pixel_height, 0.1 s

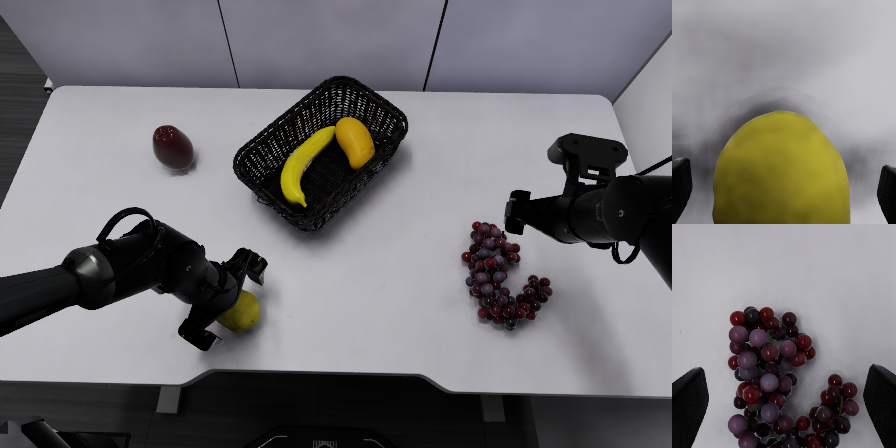R 284 532 286, 1 90 43, 98 6 -16, 82. L -157 665 204, 11 99 1, 52 -7 85, 100. Camera 693, 0 88 47, 100 0 0

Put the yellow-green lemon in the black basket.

R541221161500500500499 L235308028500501500496
